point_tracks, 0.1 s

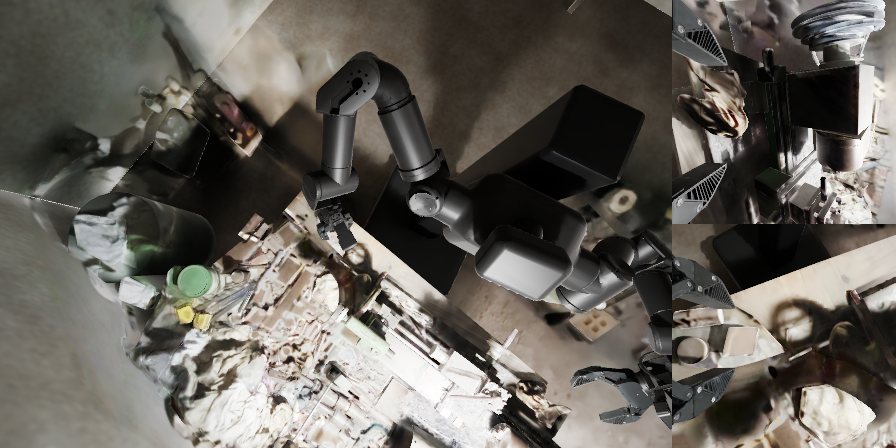R 0 28 1111, 13 33 93, -88 47 -5, 73. L 672 494 887, -63 58 52, -63 -77 10, 108. Camera 1176, 1 -14 -99
0: (331.1, 220.3, 0.999)
1: (347.7, 226.0, 1.113)
2: (324.0, 238.5, 1.109)
10: (627.0, 389.4, 0.825)
11: (563.1, 383.8, 0.894)
12: (595.5, 422.1, 0.881)

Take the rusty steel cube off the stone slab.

0: (332.0, 221.9, 1.008)
1: (347.6, 229.0, 1.121)
2: (326.6, 240.1, 1.117)
